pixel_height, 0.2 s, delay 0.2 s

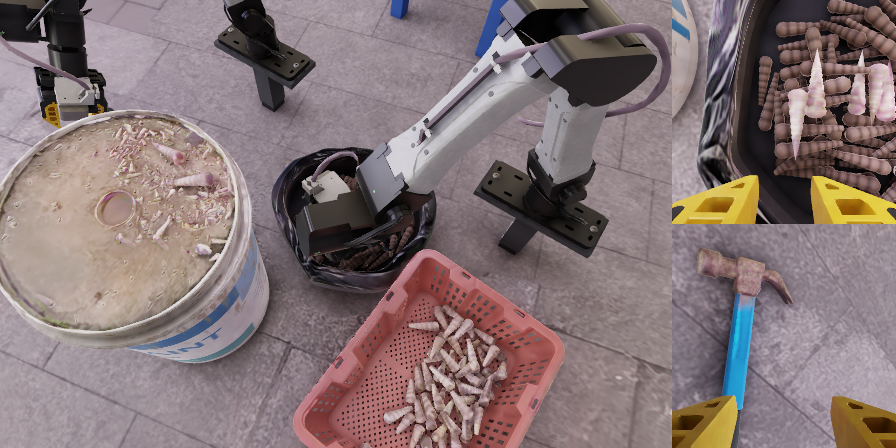R -484 659 550, -22 86 -46, -82 -42 -38, 47. L -4 699 333, -28 91 30, 79 4 62, 25. Camera 845, -1 89 45, 100 1 0

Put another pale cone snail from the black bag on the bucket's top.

R075121187500500500501 L338234141502502499499
